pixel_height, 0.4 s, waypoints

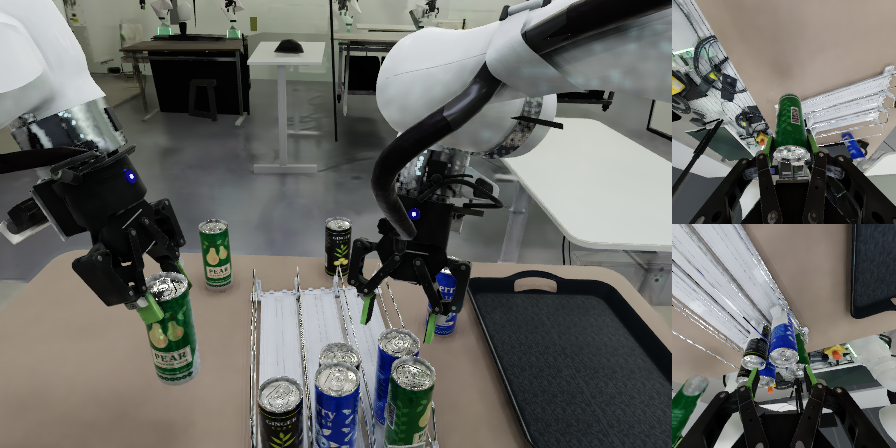R 82 387 453, -15 93 -35, 92 0 -38, 71. L -181 330 431, 37 93 -8, 19 0 98, 53. Camera 554, 1 47 88, 100 -2 0

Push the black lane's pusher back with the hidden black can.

R362339168499526500499 L165298224501500500460
